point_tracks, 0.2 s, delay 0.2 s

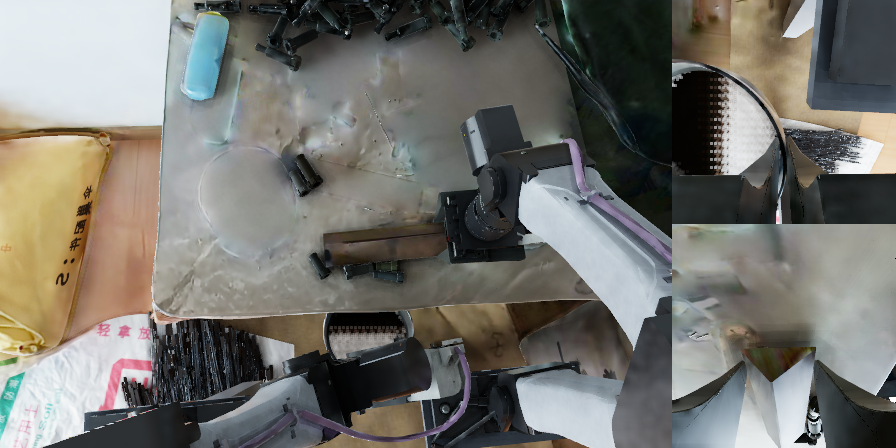R 161 19 699, 3 25 97, 6 96 -26, 51. L 71 224 711, 54 16 83, 18 94 -30, 5. Camera 704, 0 -24 -97
0: (464.9, 214.7, 0.583)
1: (442.9, 214.0, 0.708)
2: (448.8, 260.8, 0.690)
10: (341.5, 383.6, 0.611)
11: (385.6, 382.9, 0.707)
12: (382.2, 365.6, 0.715)

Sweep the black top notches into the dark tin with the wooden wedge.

0: (470.6, 217.4, 0.583)
1: (449.9, 229.4, 0.703)
2: (452.6, 249.0, 0.696)
10: (344.8, 384.7, 0.611)
11: (388.0, 381.5, 0.708)
12: (385.1, 367.7, 0.714)
